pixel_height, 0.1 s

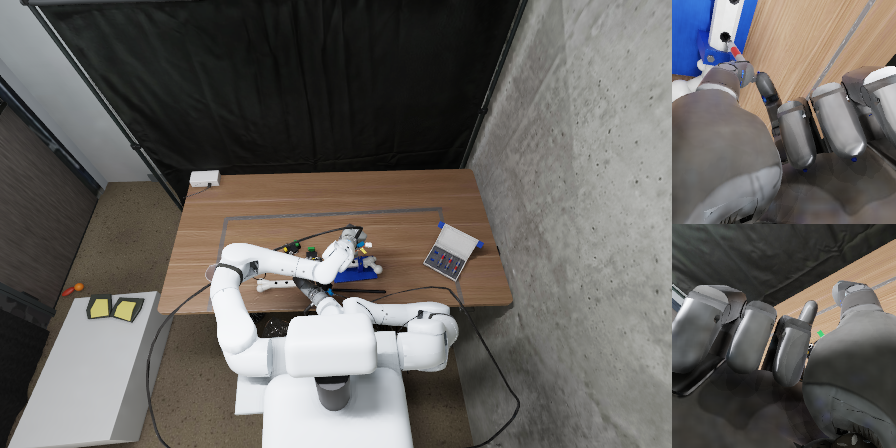R -93 1185 610, 18 -12 98, 96 -18 -20, 21, tips -60 -148 231, -57 -175 231, -30 -144 134, -9 -147 131, 10 -154 122. L 57 1220 661, -24 97 6, 19 -1 98, 4, tips -55 161 218, -55 174 221, -30 153 127, -9 155 123, 10 161 115. Camera 1392, -1 84 54, 100 1 0

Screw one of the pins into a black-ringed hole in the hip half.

R315259207500500500503t500499500i500501500 L354252166500500500496t500500500i500500500
